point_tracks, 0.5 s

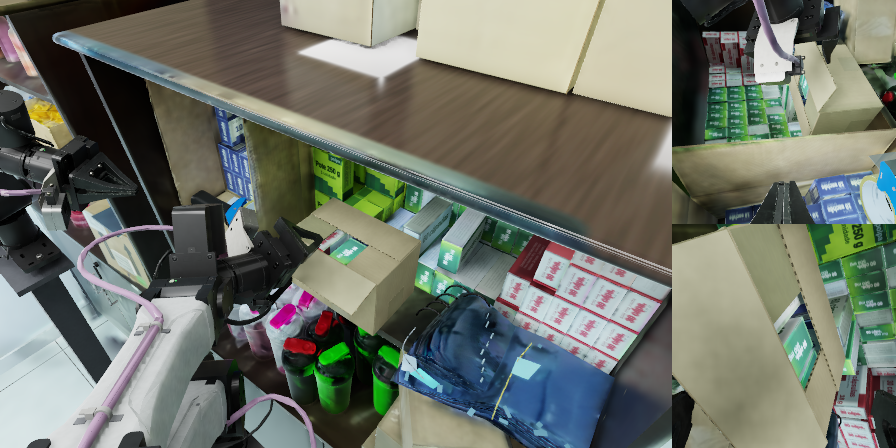R -55 55 651, 61 -12 78, 52 -68 -51, 89. L -315 -54 653, 96 28 1, -21 72 66, 0. Camera 611, -1 -76 -65
0: (236.9, 278.0, 0.557)
1: (283.2, 282.6, 0.679)
2: (317.7, 236.3, 0.623)
10: (52.1, 166.6, 0.652)
11: (129.2, 193.6, 0.660)
12: (127.8, 183.4, 0.647)

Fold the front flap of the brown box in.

0: (234.7, 262.1, 0.546)
1: (283.6, 257.3, 0.669)
2: (317.2, 214.0, 0.601)
10: (52.1, 166.7, 0.652)
11: (129.2, 193.7, 0.660)
12: (127.8, 183.4, 0.647)
